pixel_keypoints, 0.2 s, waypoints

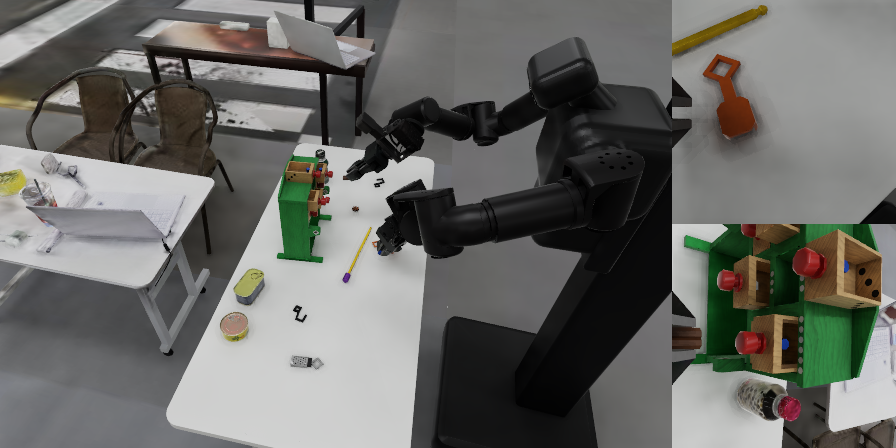R 49 -153 1341, -71 45 54, 11 -69 72, 16. L 148 80 1375, -17 47 87, 58 76 -30, 9. Camera 1042, 0 -73 -69

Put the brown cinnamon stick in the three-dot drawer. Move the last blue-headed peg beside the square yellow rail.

R541384475509420480510414471 L558513499547544498546535498
